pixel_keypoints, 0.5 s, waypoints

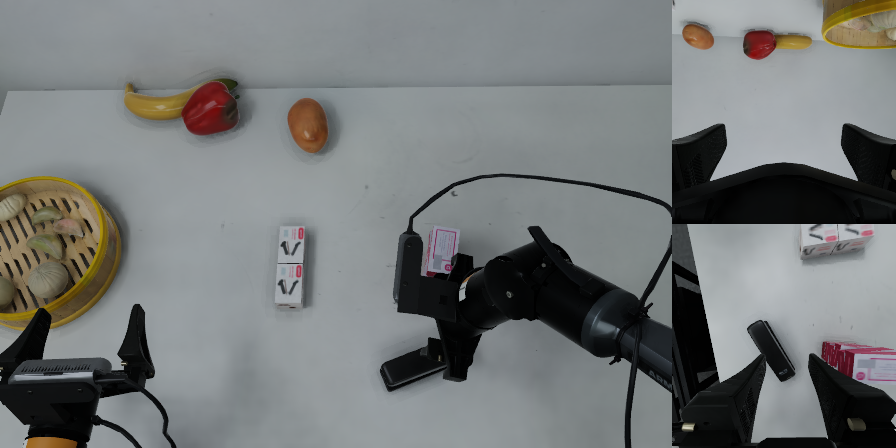R 120 130 748, -25 37 89, 14 -90 42, 53. L -271 105 663, -1 -80 60, -100 5 5, 100. Camera 830, -3 -43 -90

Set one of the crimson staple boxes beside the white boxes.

R648579477586631496626568486 L227806500203646500308639500
